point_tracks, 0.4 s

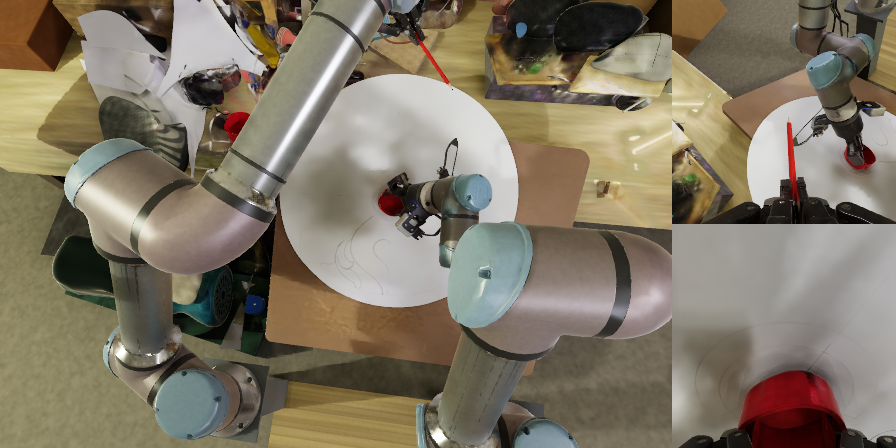R 150 -58 1078, -42 2 91, 41 90 17, 54. L 140 -334 711, 51 45 73, -77 62 16, 6. Camera 982, -7 -36 -93
0: (419.0, 199.1, 0.969)
1: (386.6, 190.0, 1.072)
2: (397.1, 214.8, 1.084)
10: (386.9, -25.6, 0.623)
11: (409.3, 40.7, 0.714)
12: (421.0, 30.6, 0.709)

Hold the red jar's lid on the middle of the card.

0: (418.4, 198.0, 0.975)
1: (384.2, 183.0, 1.075)
2: (399.2, 219.4, 1.093)
10: (386.9, -25.5, 0.623)
11: (410.6, 39.6, 0.713)
12: (419.7, 31.8, 0.710)
